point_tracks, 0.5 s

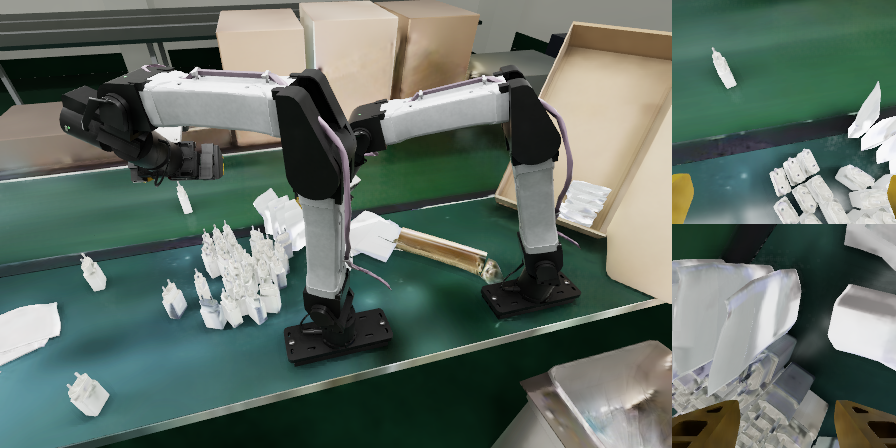R -44 -24 758, -36 51 78, 76 64 -7, 45. L -284 -104 665, -4 4 100, 100 -5 4, 94. Camera 613, 0 -76 -65
0: (335.1, 178.9, 0.664)
1: (304.0, 203.4, 0.760)
2: (327.0, 222.7, 0.756)
10: (155.8, 153.4, 0.545)
11: (216.2, 167.4, 0.667)
12: (155.0, 170.1, 0.662)

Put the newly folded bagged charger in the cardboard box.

0: (348.7, 190.6, 0.657)
1: (310.5, 213.2, 0.748)
2: (344.1, 226.3, 0.764)
10: (156.0, 153.3, 0.545)
11: (216.3, 167.4, 0.667)
12: (155.1, 170.1, 0.662)
